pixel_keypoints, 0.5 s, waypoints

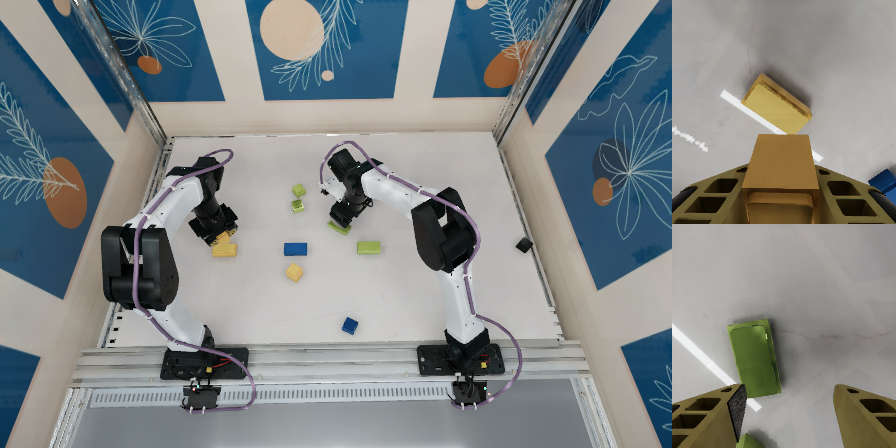R 33 -28 1056, -13 34 93, 64 -69 34, 54. L -298 36 967, 0 52 86, 77 -54 33, 31. Camera 939, 0 -52 -86

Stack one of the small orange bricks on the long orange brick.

R515465508499507501511483504 L370488522390517519377532520
